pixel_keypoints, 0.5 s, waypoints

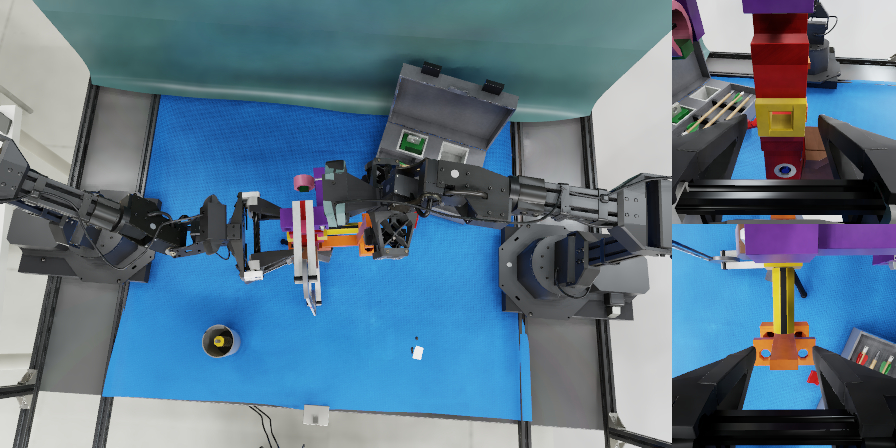R 50 -4 786, -34 25 91, -6 -97 24, 42. L -70 18 836, 99 -5 11, 7 97 -25, 52. Camera 1047, 1 -25 -97

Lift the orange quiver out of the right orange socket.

R563468509533529507529471509 L392521504462548505459485506
